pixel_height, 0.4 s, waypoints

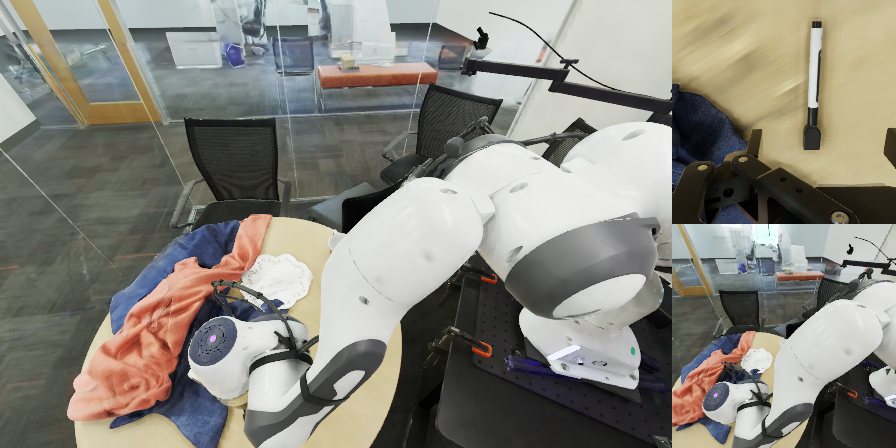R -176 732 149, -1 100 0, 41 0 -91, 88. Camera 805, 1 71 71, 100 -1 0

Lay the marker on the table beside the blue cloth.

R255394138500500498500
